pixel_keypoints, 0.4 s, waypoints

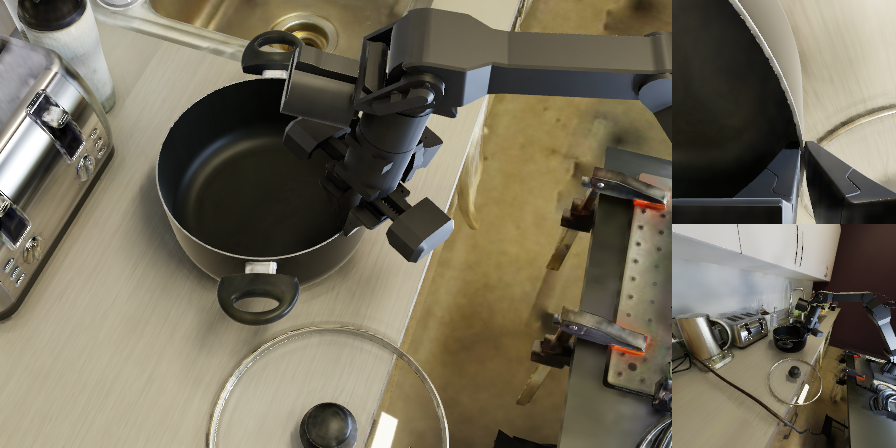R 12 1 834, -25 60 76, 69 66 -29, 2. Camera 830, 0 -51 -86

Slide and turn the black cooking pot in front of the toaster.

R539411488497518485506536485
